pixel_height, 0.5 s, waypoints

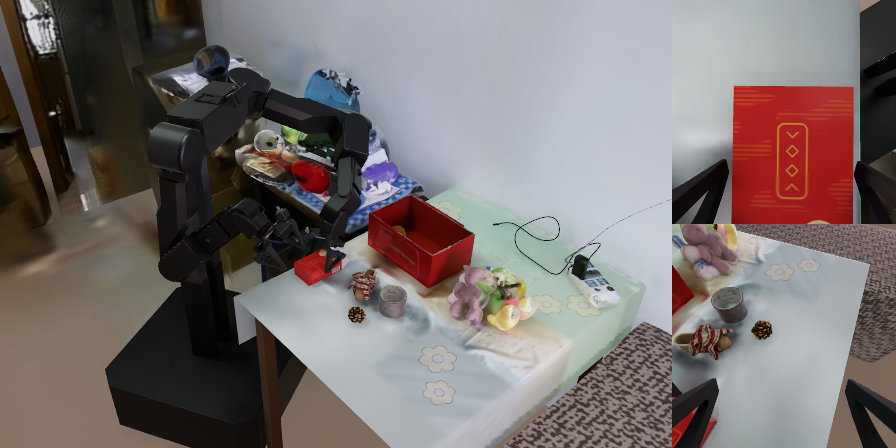R -117 1026 1349, 73 58 -36, -45 0 -89, 99. L -56 1190 1535, -33 90 -27, -63 1 78, 95. Camera 1230, 0 56 83, 100 0 0

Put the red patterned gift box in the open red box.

R292256204500500500499 L318263035501500500501
